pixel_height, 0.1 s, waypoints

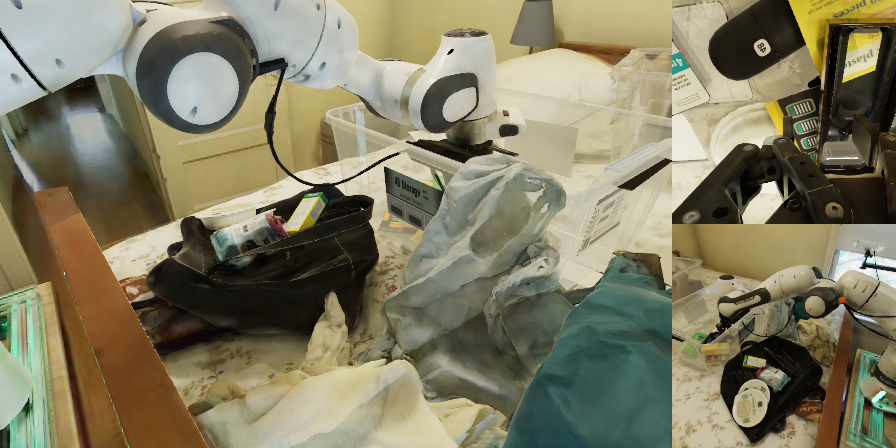R 257 443 804, 17 98 11, -58 1 81, 47. Camera 520, -2 50 87, 100 4 0

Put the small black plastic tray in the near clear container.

R475171166500500502540
